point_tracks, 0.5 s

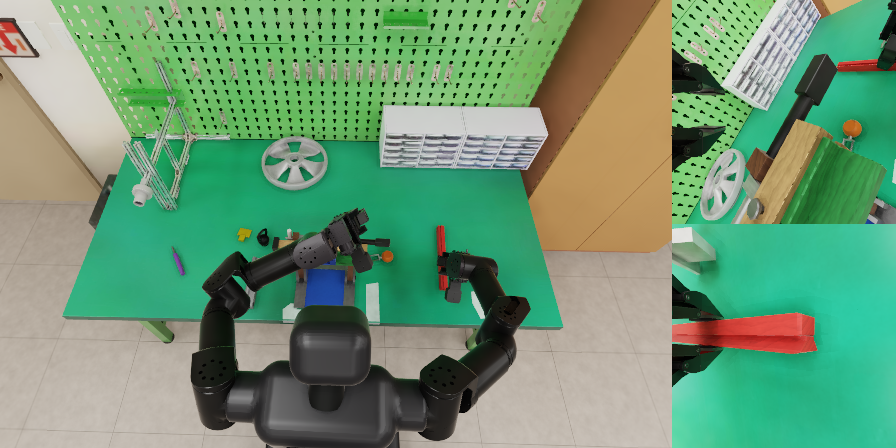R 410 141 1576, -3 2 100, -99 -13 -3, 25. L 71 -27 1302, 27 -25 93, -87 36 35, 34. Camera 1428, 0 -54 -84
0: (453.1, 263.3, 1.456)
1: (448.9, 261.5, 1.577)
2: (437.4, 260.1, 1.575)
10: (349.3, 225.1, 1.191)
11: (350.9, 218.5, 1.311)
12: (365.9, 212.4, 1.293)

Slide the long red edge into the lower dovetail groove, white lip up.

0: (456.6, 257.6, 1.410)
1: (450.1, 255.9, 1.530)
2: (441.9, 254.8, 1.529)
10: (349.3, 225.1, 1.190)
11: (350.8, 218.5, 1.311)
12: (365.9, 212.3, 1.293)
